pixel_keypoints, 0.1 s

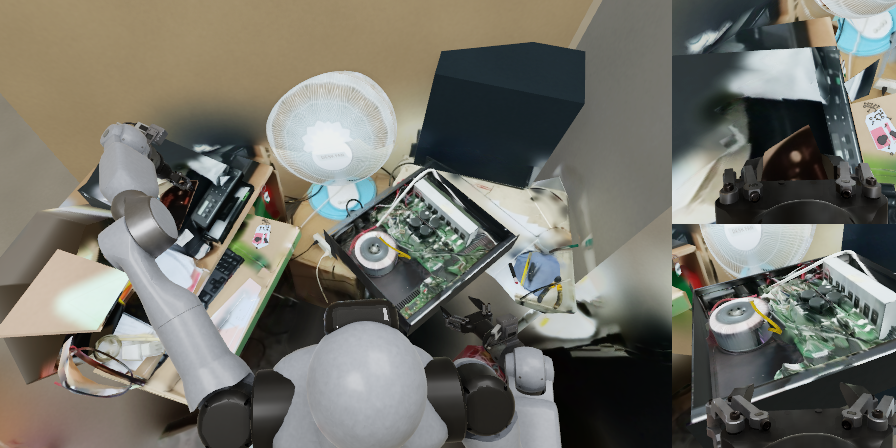R 339 223 1176, -29 -34 89, 94 -27 20, 90. L -464 -116 1269, 14 25 96, 89 40 -24, 61. Camera 1257, -1 -52 -85

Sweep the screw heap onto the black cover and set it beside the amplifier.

L327420492359448494340435492
